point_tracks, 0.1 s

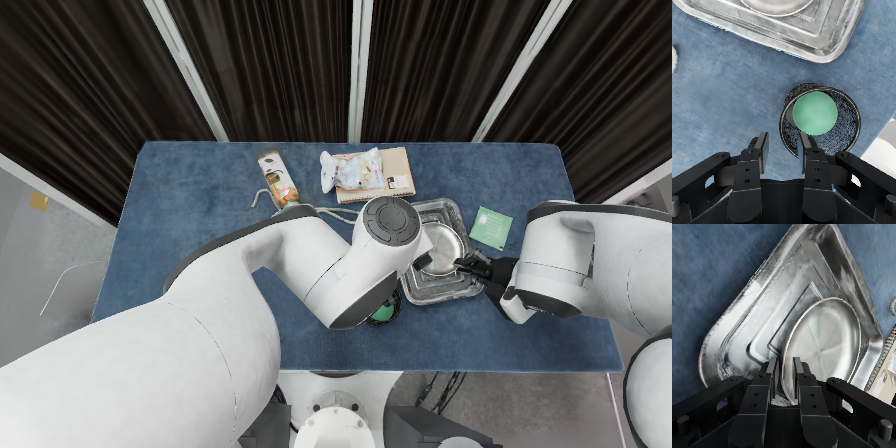R 300 99 846, -47 -5 88, -63 -68 -38, 14. L 68 117 726, 1 37 93, 50 80 -33, 28. Camera 854, -2 -38 -92
0: (509.0, 274.7, 0.741)
1: (466.9, 270.5, 0.853)
2: (459.6, 261.3, 0.840)
10: (375.5, 266.4, 0.614)
11: (376.3, 292.3, 0.718)
12: (363.7, 272.1, 0.733)

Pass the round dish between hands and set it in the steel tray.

0: (517.0, 273.8, 0.721)
1: (471.7, 268.8, 0.832)
2: (464.7, 259.5, 0.818)
10: (376.1, 268.2, 0.648)
11: (377.6, 293.5, 0.751)
12: (365.4, 274.3, 0.767)
